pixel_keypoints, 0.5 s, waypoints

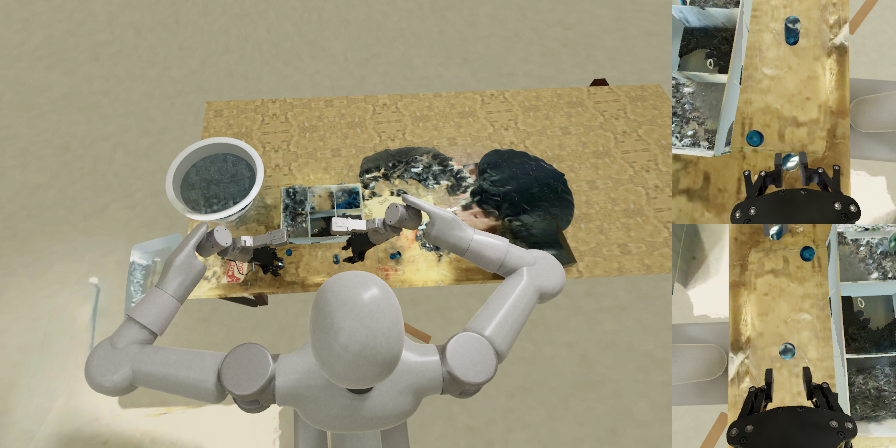R 35 89 1187, -56 42 72, -8 -88 46, 33. L -176 121 1201, 56 29 78, 19 87 -46, 19. Camera 1158, -1 -46 -89

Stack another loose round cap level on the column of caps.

R578511516553549514550529510 L451534481478555485477542481
